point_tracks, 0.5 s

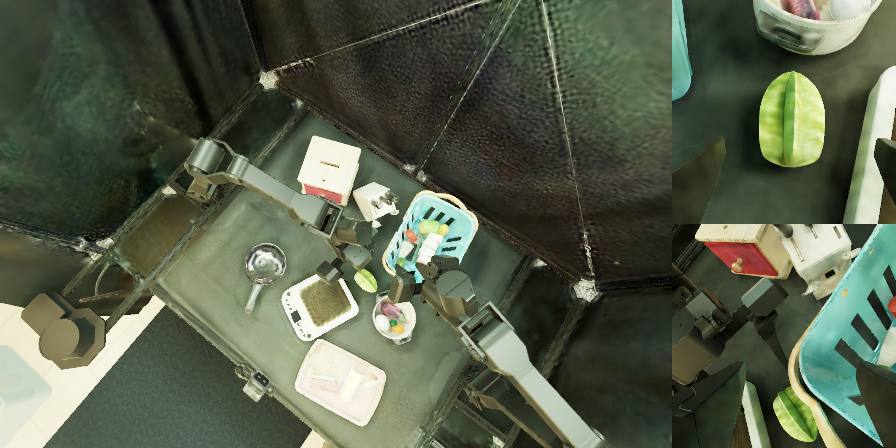R 169 101 760, -41 -43 80, 89 -1 45, 56. L 59 122 892, 42 67 62, -70 67 -25, 74. Camera 971, 0 -26 -96
0: (444.0, 299.5, 0.664)
1: (395.6, 268.9, 0.743)
2: (421.6, 266.6, 0.778)
10: (339.7, 240.8, 0.818)
11: (345.9, 281.2, 0.880)
12: (369.5, 256.8, 0.903)

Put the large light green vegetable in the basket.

0: (400.1, 339.5, 0.686)
1: (353.1, 299.7, 0.718)
2: (365.1, 307.0, 0.787)
10: (339.5, 241.1, 0.817)
11: (345.7, 281.5, 0.880)
12: (369.3, 257.2, 0.903)
